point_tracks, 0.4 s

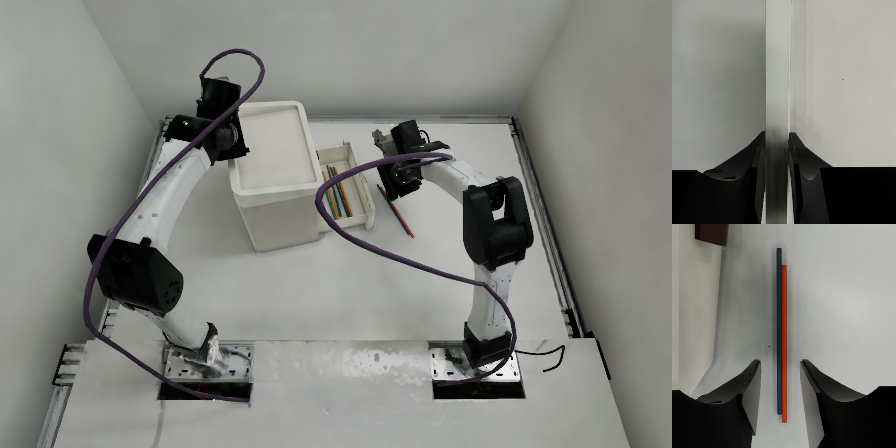R 160 -82 1066, -19 12 97, 90 -38 22, 30. L -240 -170 890, -18 -25 95, 97 -21 13, 15. Camera 950, 0 -50 -87
0: (411.5, 184.5, 0.949)
1: (387.0, 197.4, 1.061)
2: (402.7, 190.8, 1.072)
10: (226.0, 153.6, 0.776)
11: (238.3, 148.0, 0.893)
12: (222.7, 150.9, 0.888)

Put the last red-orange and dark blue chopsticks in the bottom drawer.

0: (409.9, 188.9, 0.963)
1: (386.5, 201.9, 1.075)
2: (402.4, 195.6, 1.086)
10: (226.8, 153.8, 0.781)
11: (235.8, 150.2, 0.897)
12: (227.0, 151.8, 0.894)
